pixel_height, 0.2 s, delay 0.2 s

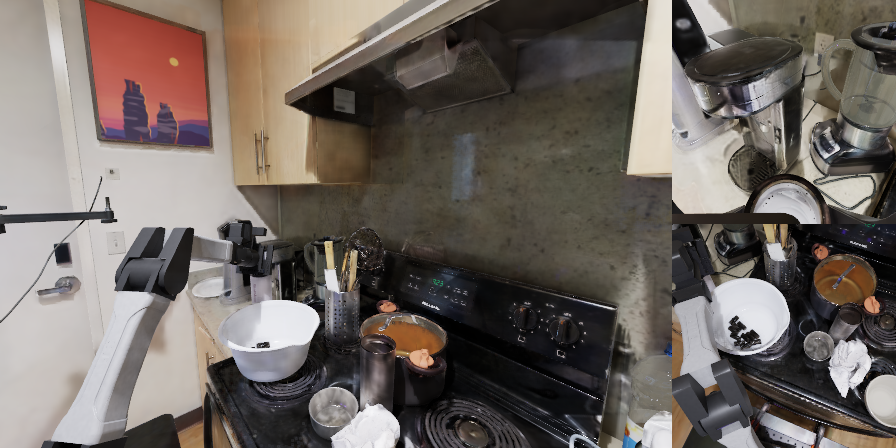R -270 303 923, 12 34 93, 99 2 -14, 66. Camera 530, 0 14 99, 100 1 0

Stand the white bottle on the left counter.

R262284186496499499460
